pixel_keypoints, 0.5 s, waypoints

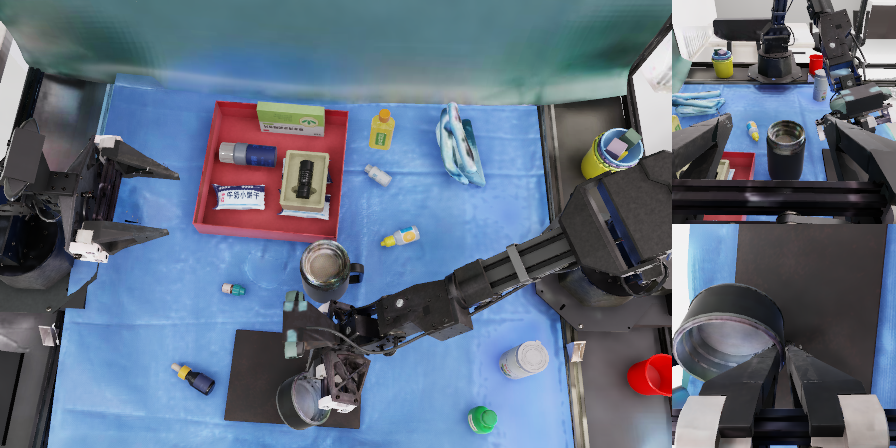R -38 226 852, -54 51 67, -2 -80 60, 1. L -213 -26 693, 100 8 5, -6 94 -35, 69. Camera 942, 1 -35 -94

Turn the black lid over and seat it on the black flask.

R546679550475705511475690506 L231457500323519500335420500
